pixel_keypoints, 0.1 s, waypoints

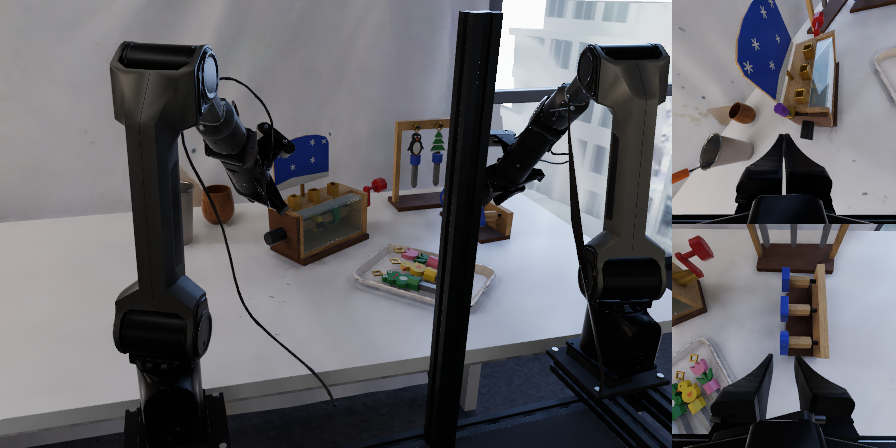R 325 -54 1186, -27 61 75, 93 -5 37, 27. L -143 -56 1062, 5 29 95, 72 65 -24, 0. Camera 528, 0 -92 -40

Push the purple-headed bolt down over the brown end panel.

R684402500644462499664461501 L410403505429453500422444501
